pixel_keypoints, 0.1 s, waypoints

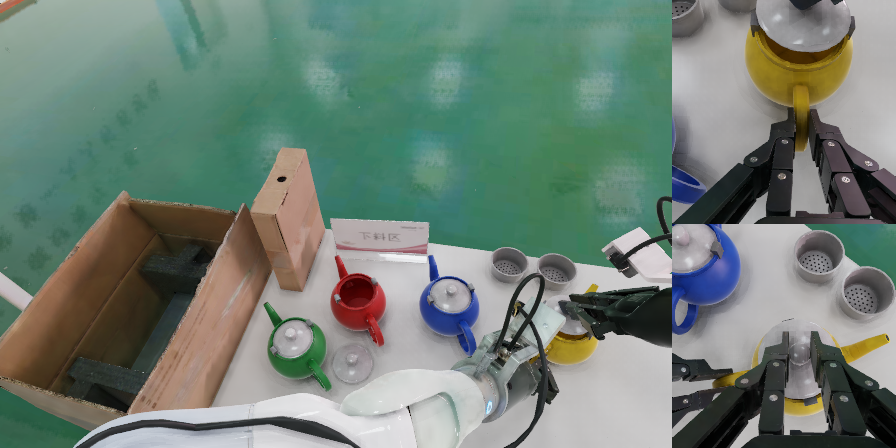R 369 125 637, -19 9 98, 89 -40 21, 17. L 317 210 648, 66 8 75, 64 47 -61, 12. Camera 734, -13 -65 -75

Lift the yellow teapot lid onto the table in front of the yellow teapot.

R807631496731621499741613494 L672718502703703508692690497
